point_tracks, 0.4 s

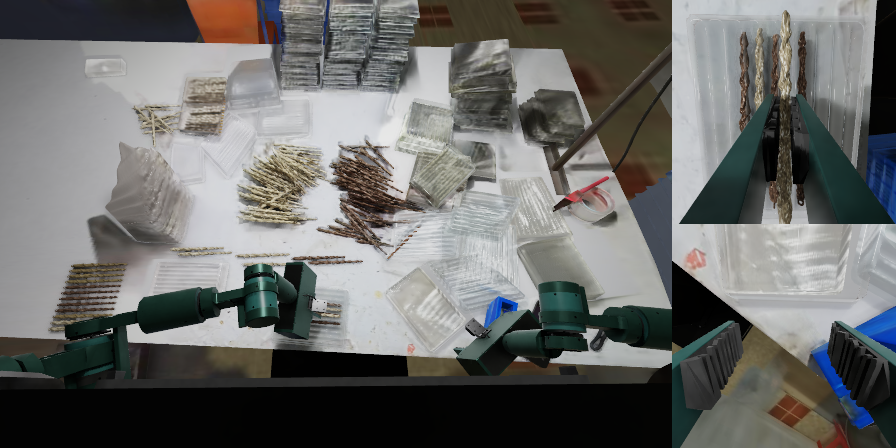R 311 278 744, -8 35 93, 80 -54 27, 60. L -52 227 813, 28 46 84, -10 88 -46, 8. Base. Camera 874, -1 -46 -89
0: (498.7, 343.5, 0.632)
1: (458.1, 354.6, 0.733)
2: (481.5, 332.6, 0.754)
10: (297.3, 300.8, 0.712)
11: (314.7, 318.8, 0.806)
12: (316.2, 307.7, 0.819)
base: (0.000, 0.000, 0.000)

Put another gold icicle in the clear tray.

0: (498.6, 343.6, 0.632)
1: (458.0, 354.7, 0.733)
2: (481.6, 332.6, 0.754)
10: (297.8, 301.9, 0.722)
11: (315.2, 318.1, 0.818)
12: (316.2, 310.2, 0.827)
